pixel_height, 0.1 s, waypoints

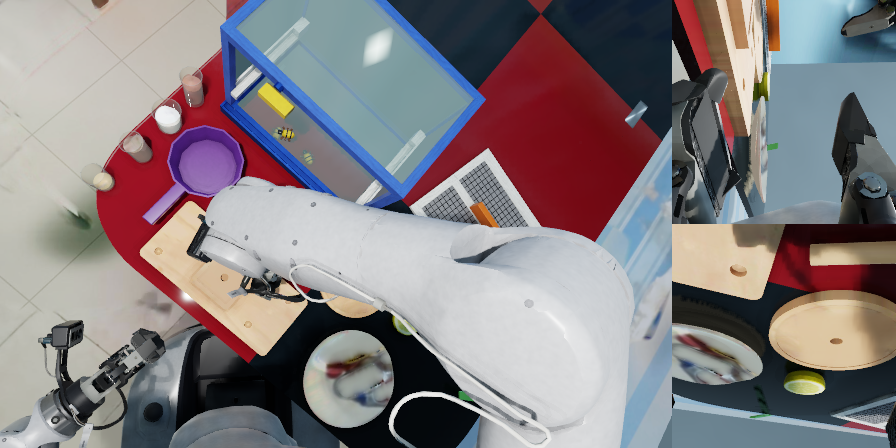R 69 729 3, 23 96 -19, 41 8 91, 105. L -141 788 -126, 77 -1 63, 0 -100 -1, 46. Camera 846, 22 97 11, 97 -22 0

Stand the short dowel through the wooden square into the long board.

R286262113497455504500 L152343058499499500501
